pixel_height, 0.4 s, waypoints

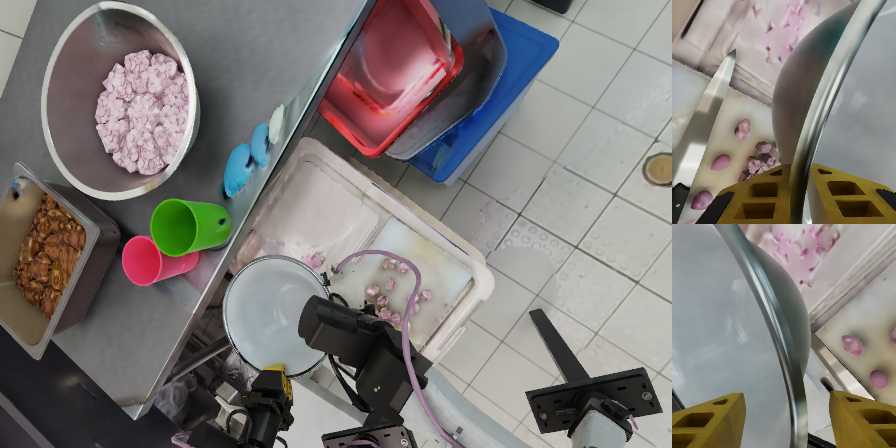R -229 659 -192, -63 77 -7, 77 63 8, 43. L -329 664 -304, -4 79 61, -7 -61 79, 8. Camera 869, -32 95 -4, 95 32 0

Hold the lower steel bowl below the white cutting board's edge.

R331315199499502498457 L281371204500500500492
